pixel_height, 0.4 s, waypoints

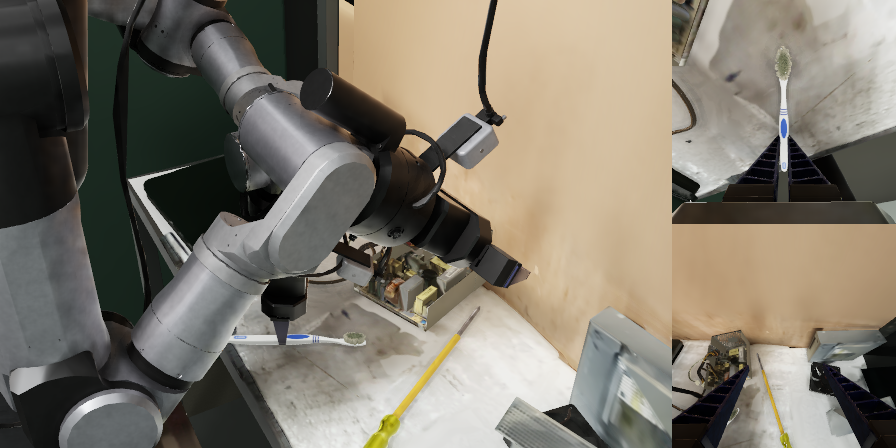R 162 490 660, 68 57 46, 56 0 -83, 103. L -68 701 748, 0 100 0, -1 0 -100, 12. Camera 716, 0 57 82, 100 0 0

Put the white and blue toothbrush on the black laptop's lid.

L279302063500500500488
